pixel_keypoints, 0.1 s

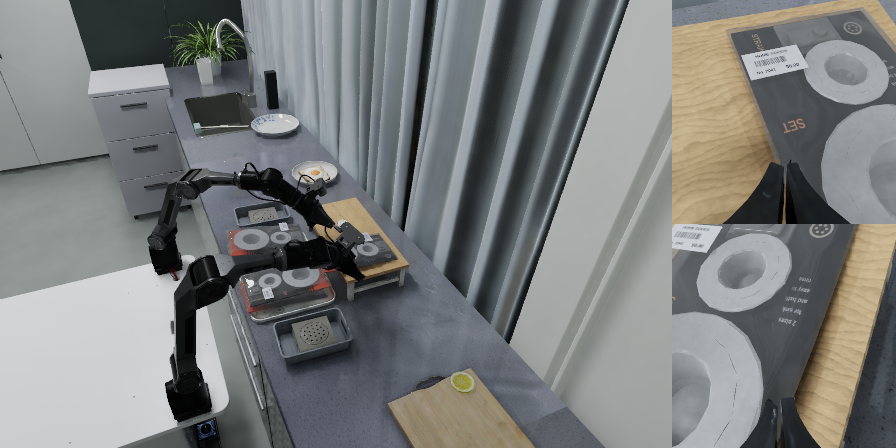R 40 101 1257, 41 15 90, 68 61 -41, 0. L -19 -2 1376, 77 54 33, 5 48 -88, 0. Camera 977, 0 -81 -59

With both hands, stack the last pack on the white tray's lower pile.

R498553511515555509520562509 L467476511497510512497506512
